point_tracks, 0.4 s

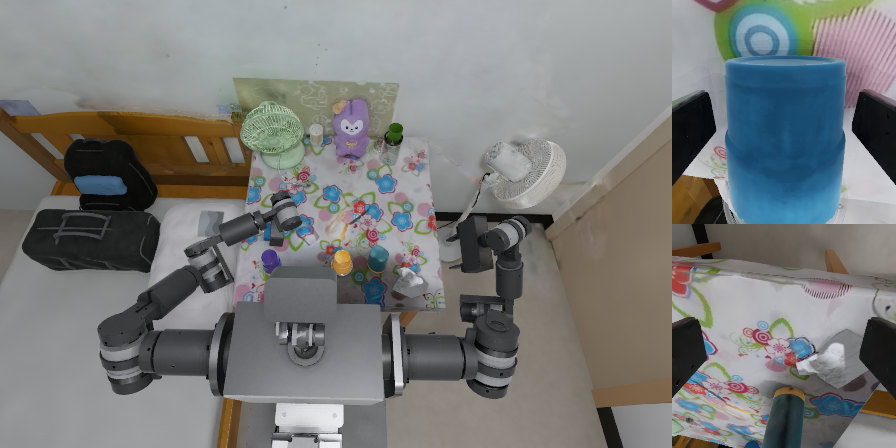R 385 97 1197, -27 30 92, 2 95 -30, 85. L -216 28 1317, -19 34 92, 0 94 -34, 77. Camera 1212, 2 -48 -88
0: (475.4, 244.7, 1.087)
1: (451.2, 238.2, 1.213)
2: (454.8, 269.5, 1.181)
10: (277.8, 220.1, 1.207)
11: (275.5, 244.5, 1.301)
12: (277.2, 219.1, 1.334)

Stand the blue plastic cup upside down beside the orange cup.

0: (475.5, 244.7, 1.087)
1: (451.2, 238.1, 1.213)
2: (454.9, 269.6, 1.181)
10: (277.7, 220.3, 1.213)
11: (275.7, 244.4, 1.307)
12: (277.4, 219.6, 1.340)
